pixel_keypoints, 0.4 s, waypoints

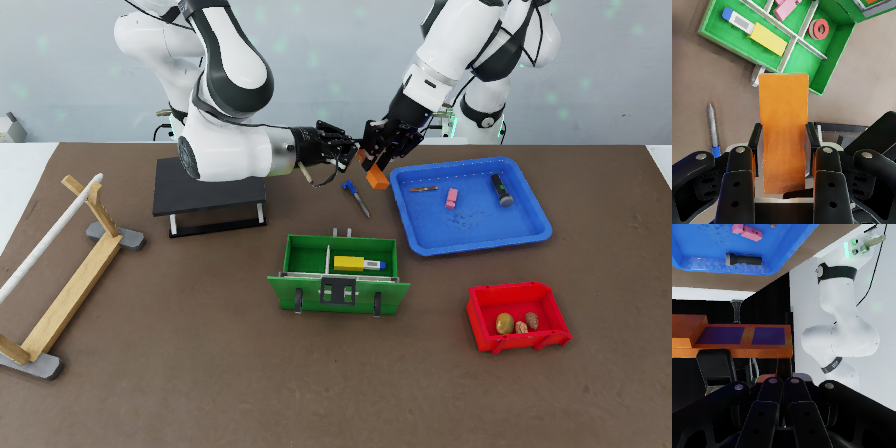R 52 -159 884, 84 -14 53, -45 -74 50, 0. L 75 -116 876, -45 69 56, -78 0 -63, 34. Camera 847, 1 -60 -80

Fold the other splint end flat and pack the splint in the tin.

R466406529519406527516396526 L571336500534411512541413488
